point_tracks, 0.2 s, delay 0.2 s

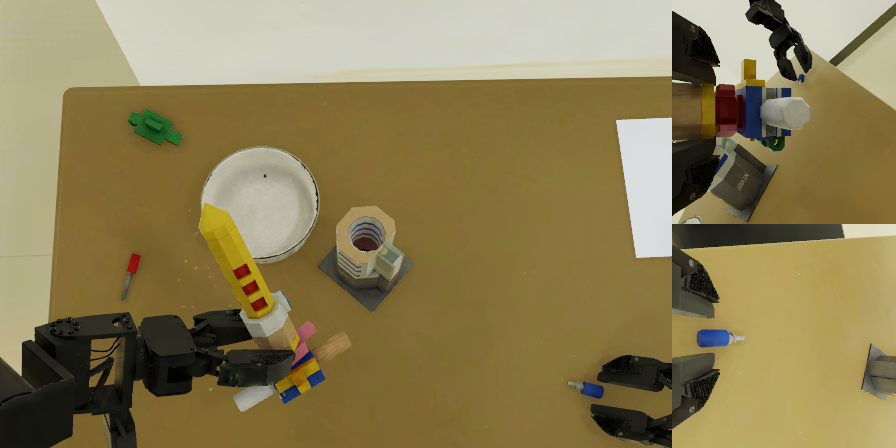R 356 227 1116, -68 -1 73, 29 -92 27, 32. L -68 140 990, 90 -4 44, -41 -43 81, 48. Camera 1156, 0 -27 -96
0: (692.4, 409.0, 1.028)
1: (599.0, 413.1, 1.109)
2: (607.2, 374.9, 1.123)
10: (179.5, 353.1, 0.937)
11: (268.9, 327.1, 1.017)
12: (289.3, 358.3, 0.962)

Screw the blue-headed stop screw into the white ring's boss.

0: (687.2, 406.9, 1.033)
1: (594.6, 411.2, 1.114)
2: (603.0, 372.5, 1.128)
10: (179.4, 353.2, 0.937)
11: (275.3, 336.9, 0.999)
12: (282.5, 347.9, 0.980)
